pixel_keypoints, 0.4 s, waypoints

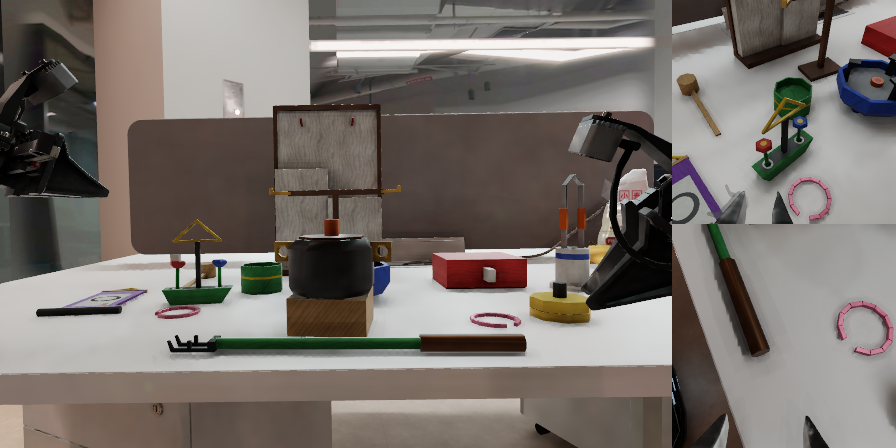R 203 48 321, -61 69 40, 44 -13 89, 36. L -265 -38 455, 56 31 77, 81 0 -59, 14. Camera 118, -2 -100 -3

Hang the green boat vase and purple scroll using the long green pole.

R848487628719633533699610531 L129370502266447496250450503
